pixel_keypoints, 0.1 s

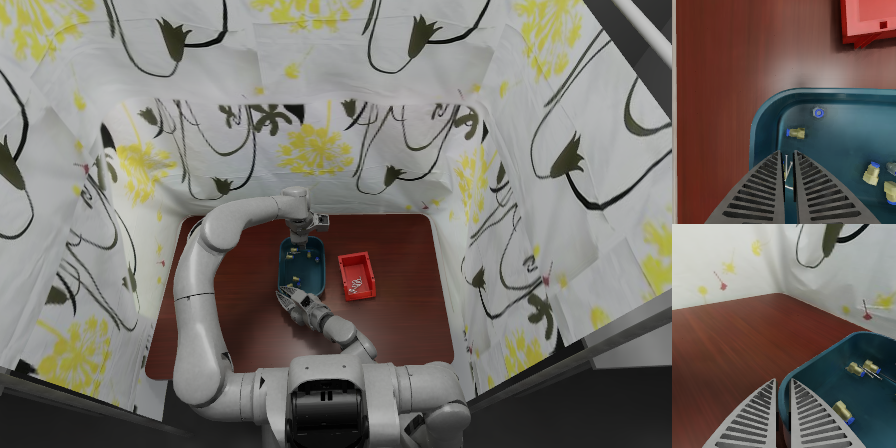R -187 233 1314, -66 -25 71, 64 -68 35, 12. L -121 79 1411, -2 44 90, 9 89 -44, 11. Camera 1289, 1 -55 -83

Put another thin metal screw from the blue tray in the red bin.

R467622500444604501448598499 L464513508467542506466526509
